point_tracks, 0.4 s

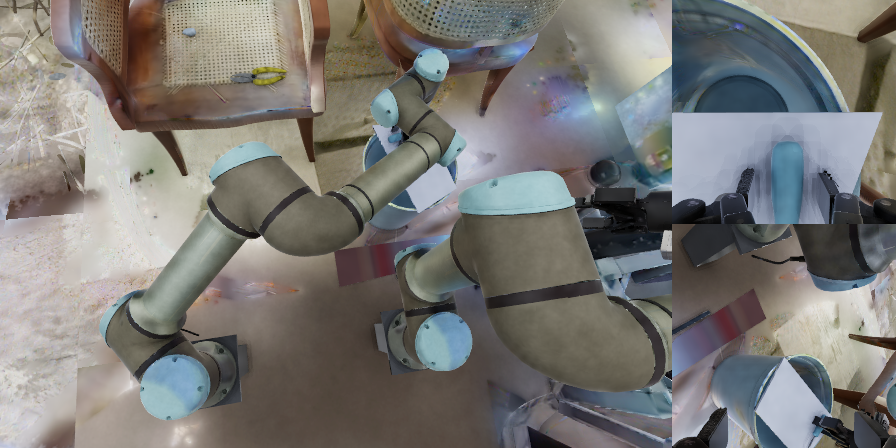R 500 -22 746, -65 0 76, -68 -43 -59, 87. L 192 -268 1095, -7 28 96, -40 -89 23, 47. Camera 1332, 7 -27 -96
0: (653.0, 211.7, 0.655)
1: (583.8, 224.5, 0.777)
2: (568.9, 201.2, 0.714)
10: (409.5, 113.9, 0.980)
11: (394.1, 127.2, 1.102)
12: (403.8, 145.5, 1.087)

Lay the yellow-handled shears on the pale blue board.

0: (652.9, 211.6, 0.655)
1: (583.7, 224.5, 0.778)
2: (568.8, 201.0, 0.715)
10: (409.9, 113.2, 0.978)
11: (394.6, 126.7, 1.100)
12: (404.2, 144.9, 1.085)
